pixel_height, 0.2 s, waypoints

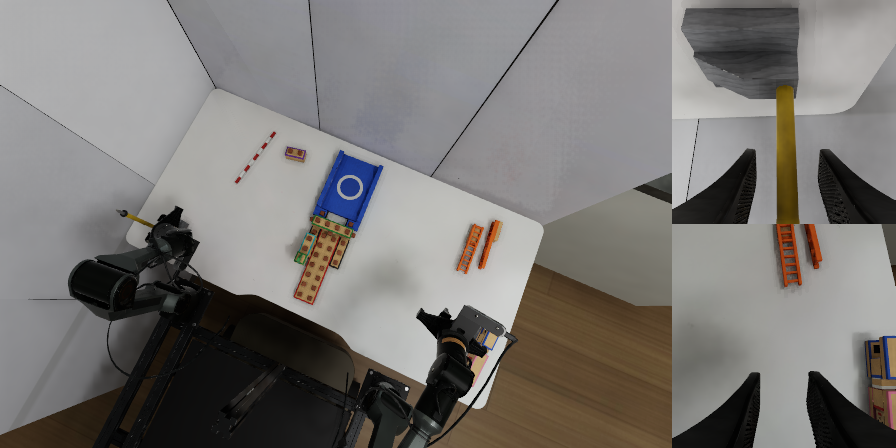R 274 916 -18, 28 85 45, 85 0 -52, 28. L -527 1064 230, -63 71 32, -47 -1 -88, 38. Camera 1151, 0 97 22, 100 0 0

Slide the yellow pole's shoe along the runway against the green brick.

R451317235500500500501 L158228086501500498462
